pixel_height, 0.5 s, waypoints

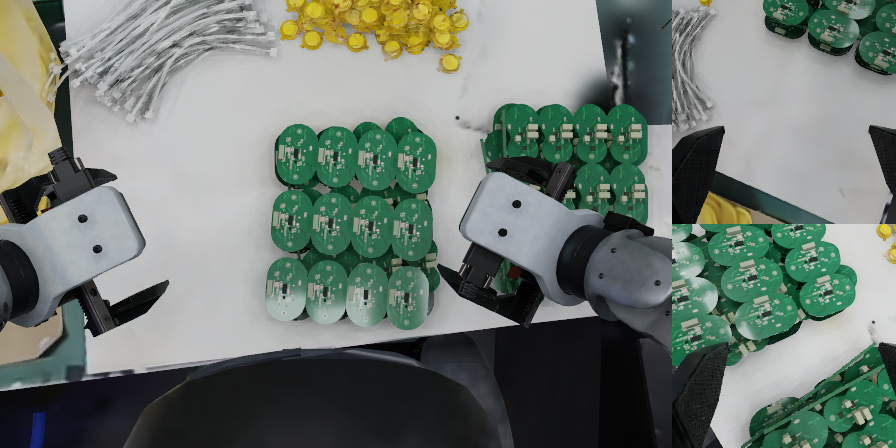R 106 641 99, -55 74 38, 44 -12 89, 82. L -148 610 85, 48 79 37, 44 14 -89, 82. Camera 726, 0 99 15, 100 0 0

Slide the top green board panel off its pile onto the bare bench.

R470214083492482489500 L179227101497519508500
